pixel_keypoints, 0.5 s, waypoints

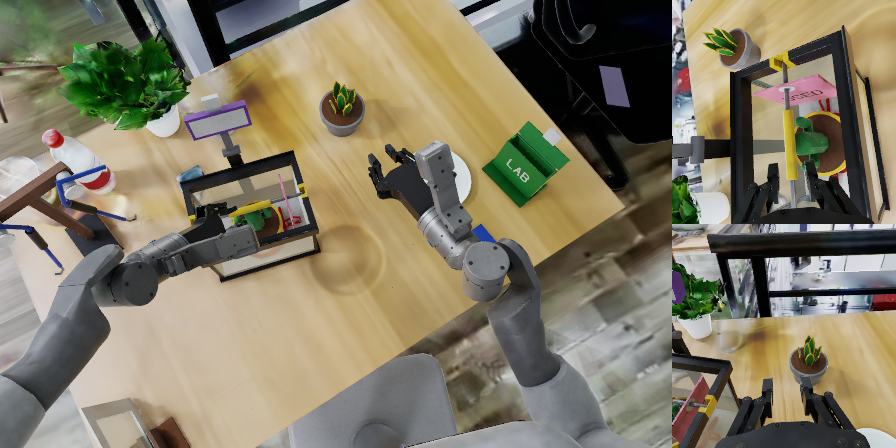R 75 -111 805, -50 -70 51, 86 -49 16, 26. L -181 -9 866, 42 -35 84, 26 93 26, 25. Camera 1025, 0 -31 -95

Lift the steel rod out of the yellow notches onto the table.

R589474500 L360524520408508518399468518
